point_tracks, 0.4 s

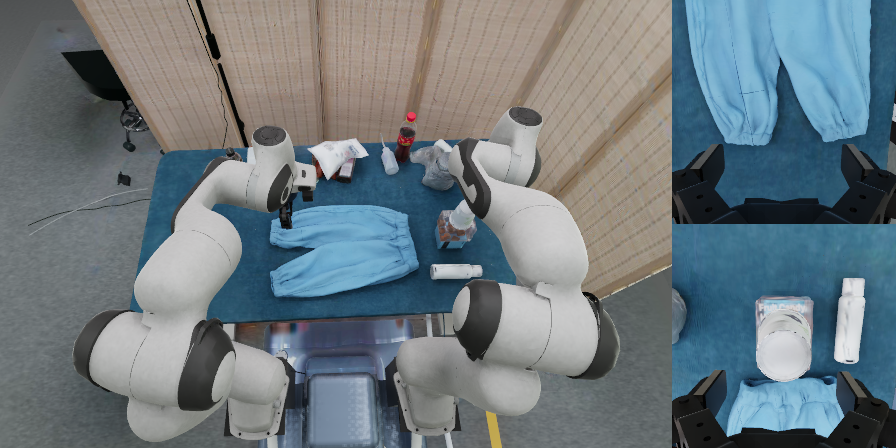R 399 -79 1074, 0 46 89, 3 89 -46, 80. L -134 -33 1065, 1 47 89, 3 88 -47, 85. Camera 1216, -1 -46 -89
0: (489.4, 172.5, 0.967)
1: (470.8, 182.1, 1.097)
2: (477.8, 211.7, 1.052)
10: (283.5, 189.5, 0.958)
11: (288.7, 228.8, 1.040)
12: (289.8, 196.9, 1.089)

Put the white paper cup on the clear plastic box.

0: (489.6, 172.4, 0.970)
1: (471.5, 182.2, 1.100)
2: (478.3, 211.7, 1.054)
10: (283.4, 189.5, 0.959)
11: (288.6, 228.8, 1.040)
12: (289.8, 196.9, 1.089)
